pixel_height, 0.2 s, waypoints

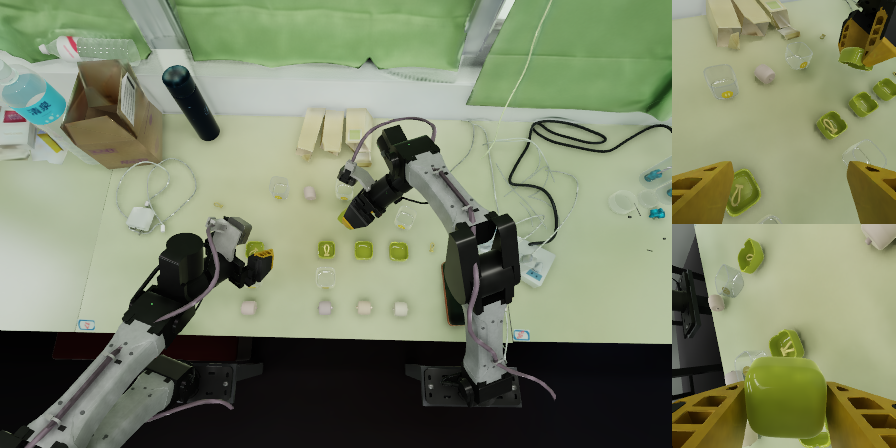R 24 802 290, -68 67 -29, 35 65 68, 44. L -178 755 212, 57 56 61, 80 -20 -57, 71. Camera 903, -1 95 32, 100 1 0

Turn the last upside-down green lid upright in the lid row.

R342216130479514520487 L262249138510521490501
